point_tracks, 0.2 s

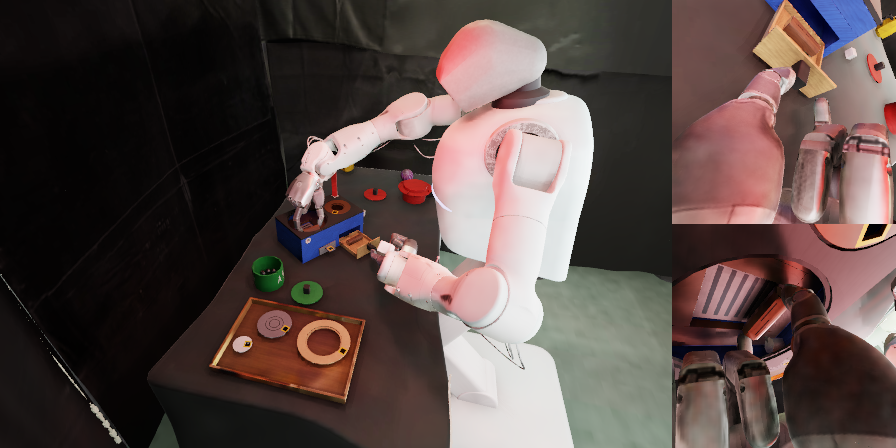R -83 4 1215, 13 92 38, 88 -28 38, 54, tips -51 -65 200, -50 -131 201, -24 -78 95, -3 -79 90, 15 -86 80. L 131 74 1162, -61 -30 73, 79 -36 50, 31, tips -48 75 196, -47 115 196, -26 77 97, -6 78 92, 12 85 81. Camera 784, 0 -82 -58
0: (303.9, 189.6, 1.169)
1: (299.5, 228.5, 1.200)
2: (320.4, 222.0, 1.229)
3: (-0.051, -0.065, 0.200)
4: (-0.050, -0.131, 0.201)
5: (-0.024, -0.078, 0.095)
6: (-0.003, -0.079, 0.090)
7: (0.015, -0.086, 0.080)
10: (407.9, 263.0, 1.074)
11: (384.7, 244.9, 1.175)
12: (372.5, 251.4, 1.149)
13: (-0.048, 0.075, 0.196)
14: (-0.047, 0.115, 0.196)
15: (-0.026, 0.077, 0.097)
16: (-0.006, 0.078, 0.092)
17: (0.012, 0.085, 0.081)

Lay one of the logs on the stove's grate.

0: (303.8, 189.8, 1.170)
1: (298.1, 229.2, 1.199)
2: (321.7, 221.7, 1.231)
3: (-0.051, -0.064, 0.200)
4: (-0.050, -0.132, 0.201)
10: (407.9, 263.0, 1.074)
11: (385.1, 244.7, 1.176)
12: (372.2, 251.5, 1.149)
16: (-0.006, 0.079, 0.092)
